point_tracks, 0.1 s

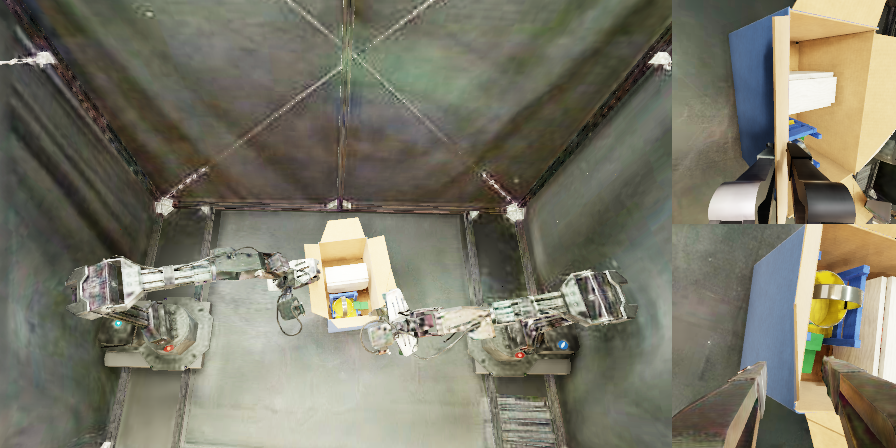R 97 246 1036, -58 19 79, -28 -96 2, 27. L -56 146 1102, 55 28 79, 83 -34 -45, 3. Camera 1239, 1 -44 -90
0: (408.9, 321.7, 0.941)
1: (377.1, 330.7, 1.035)
2: (371.7, 312.6, 1.036)
10: (286.7, 270.1, 1.007)
11: (318.7, 277.4, 1.097)
12: (311.9, 279.7, 1.107)

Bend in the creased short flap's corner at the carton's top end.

0: (406.9, 314.2, 0.945)
1: (376.0, 326.2, 1.036)
2: (372.1, 317.0, 1.038)
10: (286.6, 270.1, 1.007)
11: (318.3, 277.5, 1.098)
12: (312.3, 279.6, 1.107)
